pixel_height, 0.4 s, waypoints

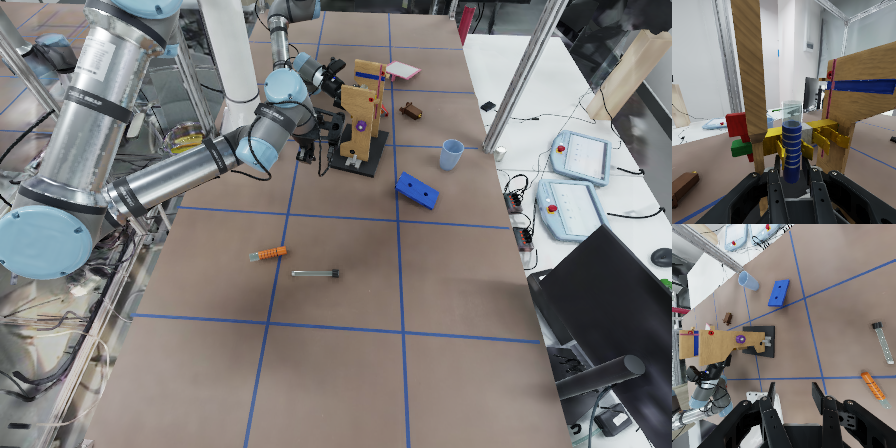R -58 664 728, 13 89 44, -24 46 -86, 58. L 99 830 1134, 76 25 -59, -61 -1 -79, 35. Camera 1008, 0 82 58, 100 0 0

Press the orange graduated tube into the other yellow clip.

R305169290496543520490 L348093202499497511500
